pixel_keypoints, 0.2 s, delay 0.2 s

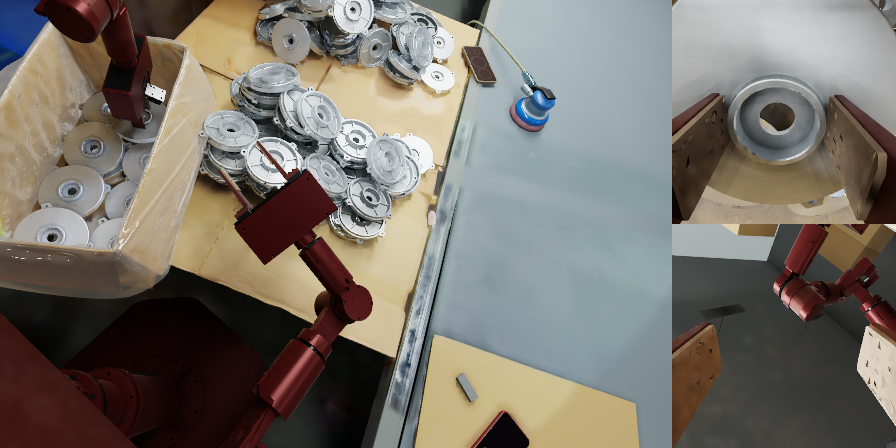R -139 -93 547, -61 -79 -13, -79 61 1, 62. L -408 -230 751, -28 39 88, 1 92 -40, 43. Camera 759, 20 -40 -89

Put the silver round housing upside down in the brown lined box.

R458501500432384500387435500 L296280521308348530309338508
